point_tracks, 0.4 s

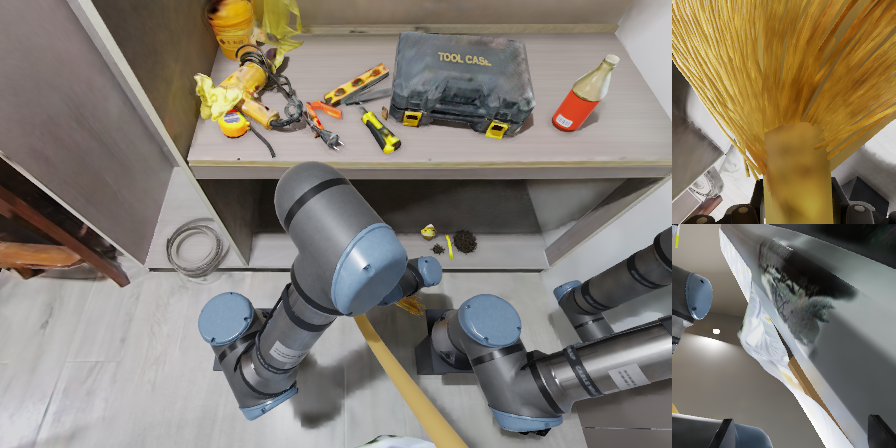R 407 436 800, -85 25 -47, 35 93 -14, 88. L 49 183 1097, -59 22 78, 41 91 6, 45. Camera 622, -1 -50 -87
0: (542.8, 389.0, 0.856)
1: (503.4, 390.3, 0.807)
2: (522.9, 437.2, 0.792)
10: (377.7, 278.3, 1.004)
11: (355.7, 291.2, 1.099)
12: (347.4, 272.6, 1.095)

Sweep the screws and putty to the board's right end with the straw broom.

0: (542.6, 389.0, 0.856)
1: (503.3, 390.3, 0.808)
2: (522.9, 437.3, 0.793)
10: (380.7, 271.4, 1.017)
11: (356.1, 279.1, 1.111)
12: (353.0, 272.0, 1.109)
